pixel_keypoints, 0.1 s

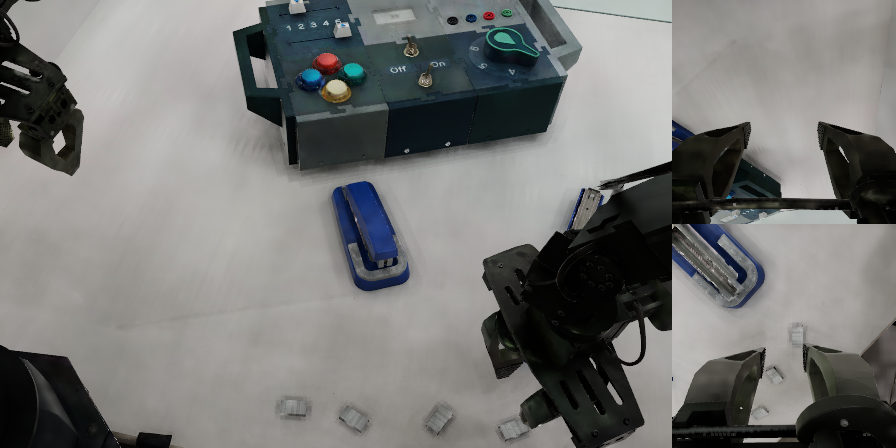R 152 139 540, -3 59 81, 31 77 -55, 34. L -258 -65 557, 6 46 88, -90 -36 25, 68. Camera 567, 0 -61 -80

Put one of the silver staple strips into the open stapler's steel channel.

R730672513675731506704812509 L130242500162363500242413500
